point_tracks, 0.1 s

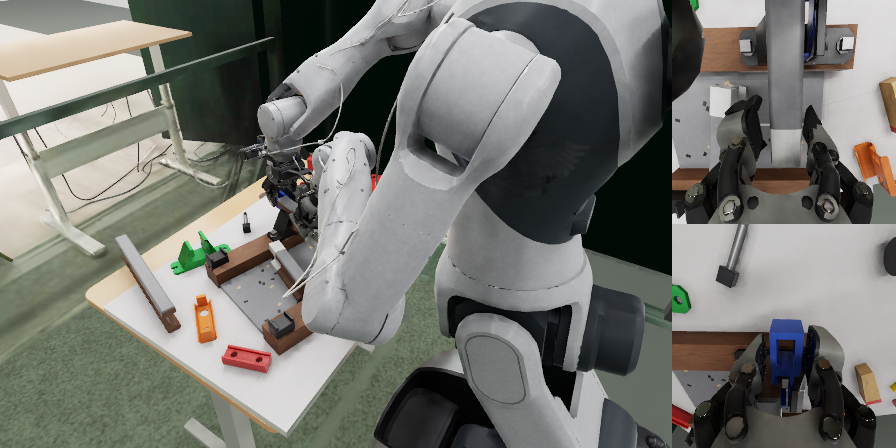R -143 -61 1095, -15 69 71, 75 -39 54, 40. L -65 -1 988, -33 48 81, 76 -38 53, 39. Camera 698, 0 -80 -60
0: (283.1, 163.1, 1.010)
1: (270.3, 204.4, 1.079)
2: (289.6, 196.0, 1.111)
10: (323.6, 196.0, 0.891)
11: (317.6, 219.0, 1.004)
12: (297.3, 228.7, 0.973)

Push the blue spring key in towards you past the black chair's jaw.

0: (282.3, 162.0, 1.010)
1: (269.2, 203.1, 1.080)
2: (288.6, 194.7, 1.112)
10: (324.2, 195.8, 0.891)
11: (318.4, 218.6, 1.005)
12: (298.0, 228.5, 0.973)
